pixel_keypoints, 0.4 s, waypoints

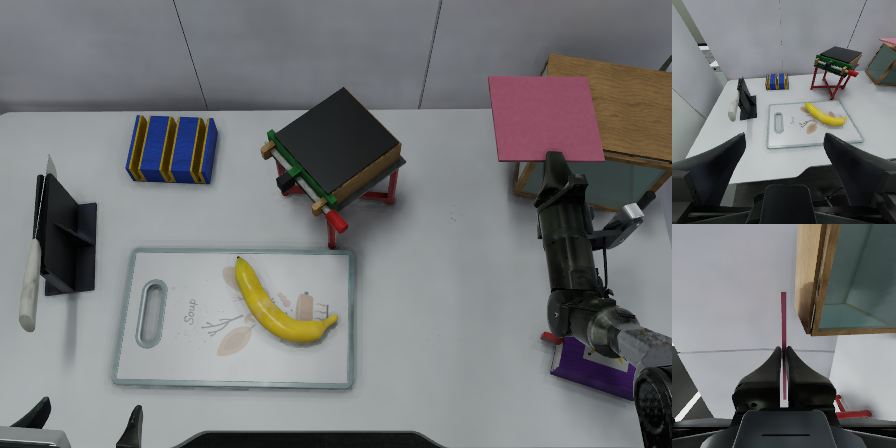R 299 -85 895, 1 -89 45, 0 45 89, 5. L -277 214 733, 5 -55 84, 100 8 -1, 100. Camera 999, -2 -41 -91

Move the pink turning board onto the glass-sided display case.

R756525496758401497753414492 L211894500
